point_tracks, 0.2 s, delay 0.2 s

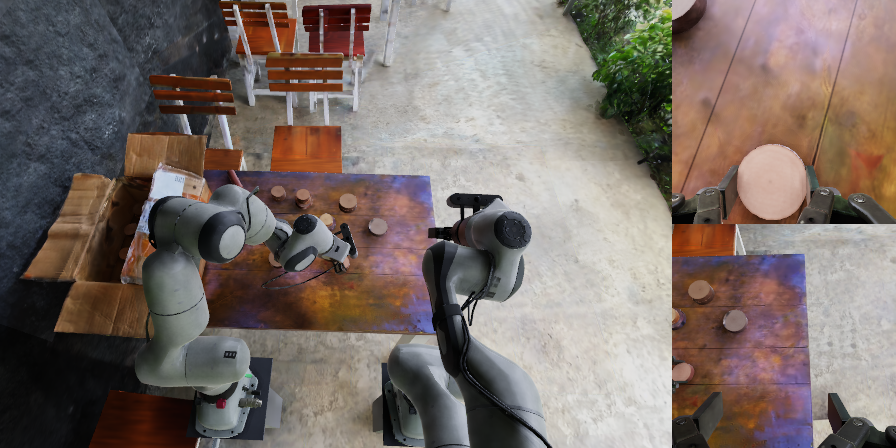R 317 30 1019, 1 5 100, 100 4 -1, 88. L 20 142 1368, 31 42 85, 27 82 -50, 56. Camera 1277, 1 -50 -86
0: (466.7, 233.7, 0.899)
1: (432.2, 234.1, 1.020)
2: (471.7, 235.6, 1.018)
10: (330.8, 251.2, 1.266)
11: (344.4, 272.0, 1.349)
12: (338.6, 253.9, 1.388)

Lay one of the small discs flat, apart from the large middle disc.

10: (332.8, 248.7, 1.277)
11: (344.9, 263.8, 1.372)
12: (342.2, 255.3, 1.389)
